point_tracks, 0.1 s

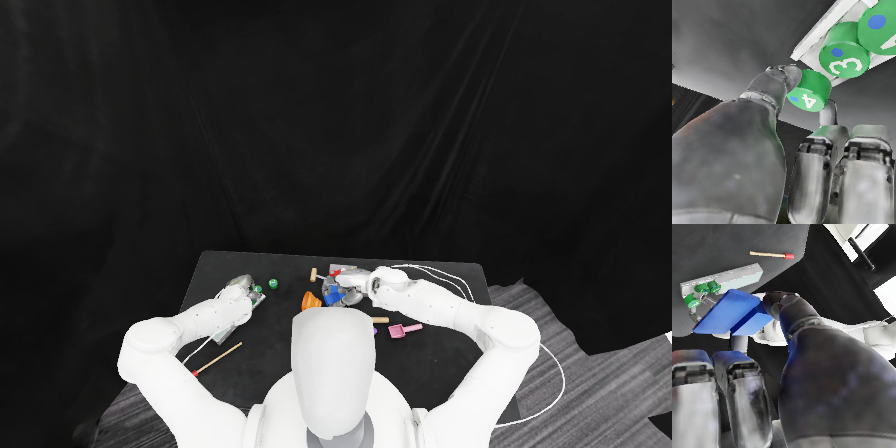R -21 239 1075, -65 67 35, 41 70 -58, 28, tips -34 -76 201, -33 -112 199, -19 -75 100, -1 -79 94, 18 -86 82. L -305 257 1302, 25 43 87, -67 -57 48, 31, tips -45 75 198, -44 117 198, -27 76 99, -7 78 93, 13 87 85. Camera 1209, 0 -64 -77
0: (355.0, 276.6, 1.032)
1: (326.4, 293.7, 1.089)
2: (332.4, 306.4, 1.061)
3: (-0.034, -0.076, 0.201)
4: (-0.033, -0.112, 0.199)
5: (-0.019, -0.075, 0.100)
6: (-0.001, -0.079, 0.094)
7: (0.018, -0.086, 0.082)
10: (240.5, 282.3, 1.198)
11: (252.5, 286.9, 1.315)
12: (259.8, 295.7, 1.290)
13: (-0.045, 0.075, 0.198)
14: (-0.044, 0.117, 0.198)
15: (-0.027, 0.076, 0.099)
16: (-0.007, 0.078, 0.093)
17: (0.013, 0.087, 0.085)

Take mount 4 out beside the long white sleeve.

0: (354.9, 276.6, 1.032)
1: (327.2, 295.5, 1.085)
2: (331.5, 304.6, 1.065)
4: (-0.033, -0.113, 0.200)
10: (235.1, 277.8, 1.199)
11: (248.4, 284.2, 1.311)
12: (253.6, 290.7, 1.293)
14: (-0.044, 0.116, 0.198)
